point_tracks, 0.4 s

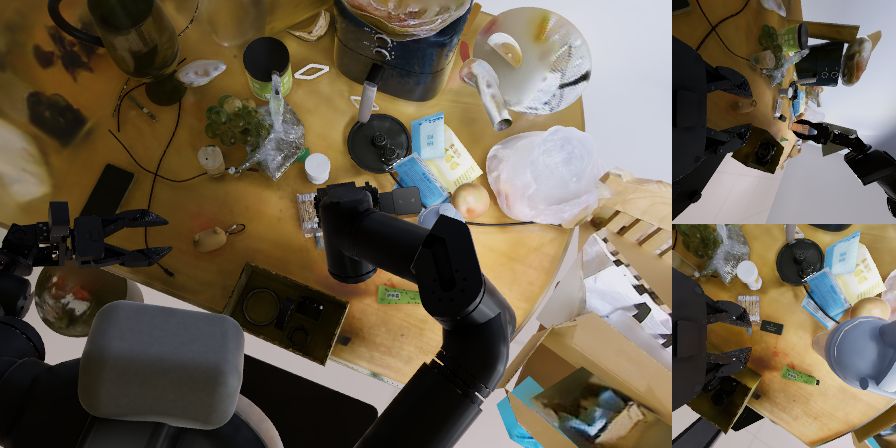R 14 27 1341, 1 25 97, 14 96 -25, 38. L -322 23 1321, 91 -8 40, 24 89 -38, 49. Camera 1410, 0 -26 -97
0: (343.7, 222.4, 1.225)
1: (341.4, 223.7, 1.349)
2: (345.7, 253.0, 1.334)
10: (99.0, 241.4, 1.273)
11: (168.3, 252.5, 1.308)
12: (162.9, 219.6, 1.334)

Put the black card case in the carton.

0: (358.1, 208.5, 1.258)
1: (358.2, 210.6, 1.382)
2: (355.0, 239.8, 1.367)
10: (99.0, 241.3, 1.273)
11: (168.3, 252.6, 1.308)
12: (162.8, 219.3, 1.335)
